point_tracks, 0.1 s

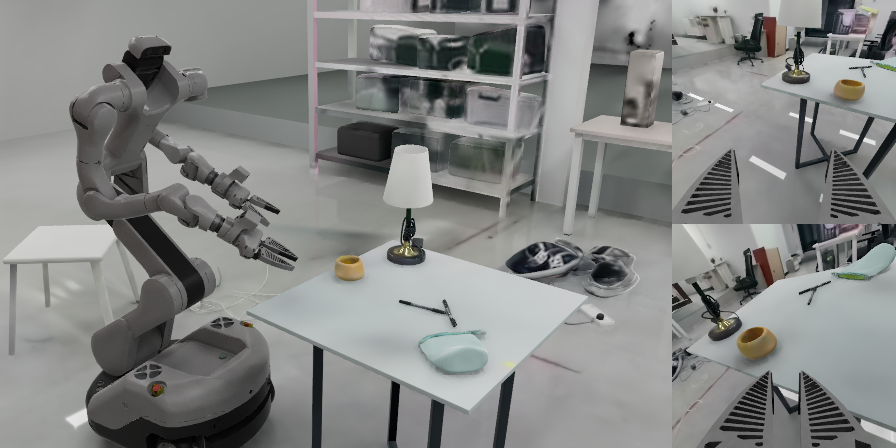R -137 117 1930, 86 47 18, -18 61 -77, 33. L -229 -24 2257, 83 55 2, -20 34 -92, 119. Base. Camera 845, 0 -94 -34
0: (256.5, 244.0, 1.909)
1: (293.2, 256.5, 1.951)
2: (289.1, 268.1, 1.910)
10: (243.9, 198.8, 2.254)
11: (266.2, 223.8, 2.193)
12: (277.5, 211.1, 2.320)
base: (0.000, 0.000, 0.000)

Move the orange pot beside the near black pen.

0: (256.4, 243.9, 1.909)
1: (293.2, 256.2, 1.952)
2: (289.0, 268.3, 1.909)
base: (0.010, 0.000, -0.010)
